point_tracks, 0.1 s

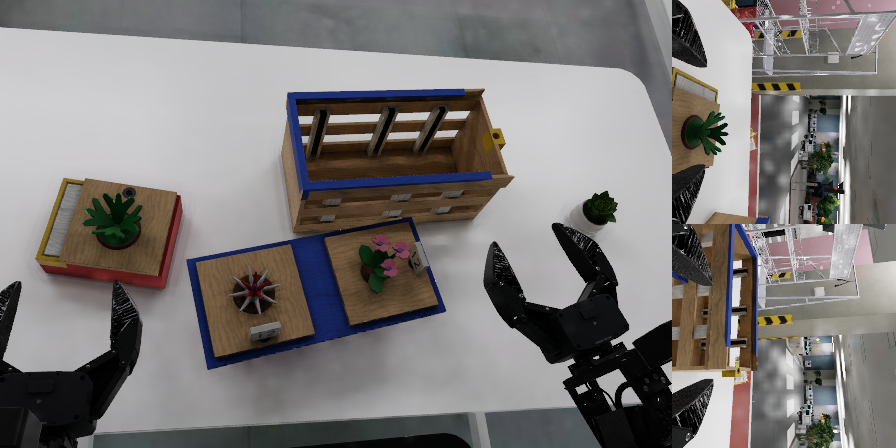R 218 -2 692, -37 -85 38, 91 -24 35, 89. L -278 49 602, -7 -85 52, 99 2 17, 89. Camera 735, 17 -44 -88
0: (570.0, 313.1, 0.647)
1: (480.5, 233.5, 0.673)
2: (553.0, 212.0, 0.712)
10: (48.7, 385.4, 0.539)
11: (124.7, 270.8, 0.611)
12: (13.1, 270.6, 0.592)

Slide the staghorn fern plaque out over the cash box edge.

0: (572.4, 311.1, 0.644)
1: (491.7, 231.4, 0.680)
2: (537.4, 215.1, 0.704)
10: (51.3, 372.9, 0.539)
11: (121.0, 262.6, 0.615)
12: (23.6, 262.0, 0.597)
